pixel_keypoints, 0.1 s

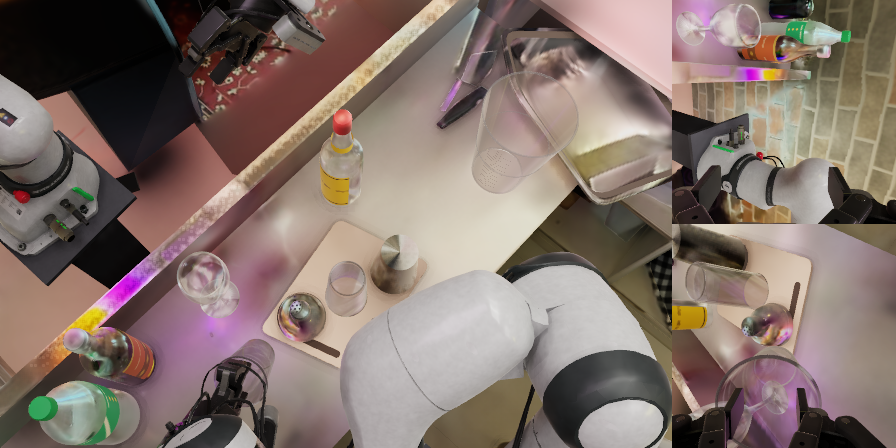R -145 240 989, 17 -26 95, -17 94 29, 48. L -202 -214 954, -67 70 27, -29 9 -95, 89. Camera 1213, 0 -32 -95

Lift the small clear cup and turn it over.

R383765504412662492410714500 L415188500343276498382290502
